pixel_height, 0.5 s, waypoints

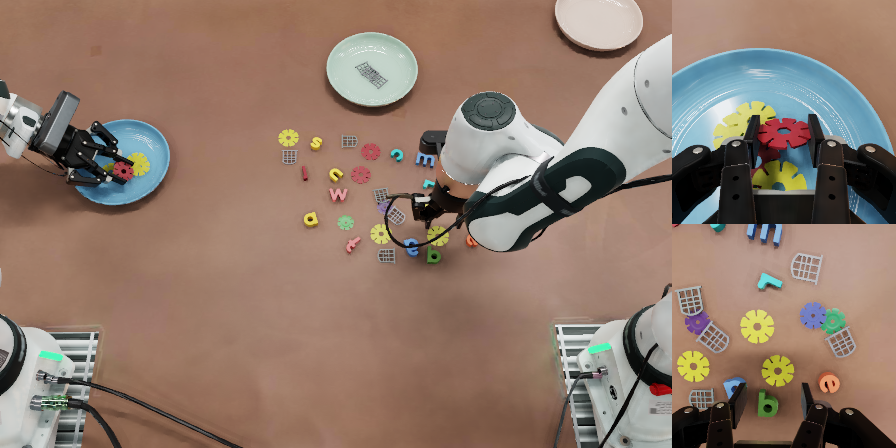R 204 1019 471, -1 100 0, 100 1 0, 55. L -420 1054 598, 77 62 -16, -20 0 -98, 39. Camera 1083, 0 91 42, 100 0 0

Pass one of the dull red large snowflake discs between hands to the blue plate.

R442227047500500500499 L124172028500500500514
